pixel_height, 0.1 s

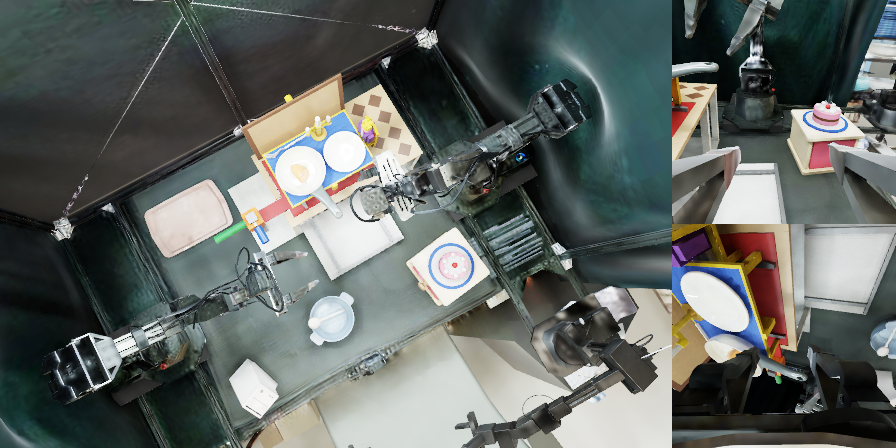R 75 1154 236, -60 80 4, 39 33 -86, 51. L -59 1205 62, 93 10 36, 37 -10 -92, 62. Camera 1459, 0 99 14, 100 0 0

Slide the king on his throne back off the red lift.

R364177323498501491499 L309269254
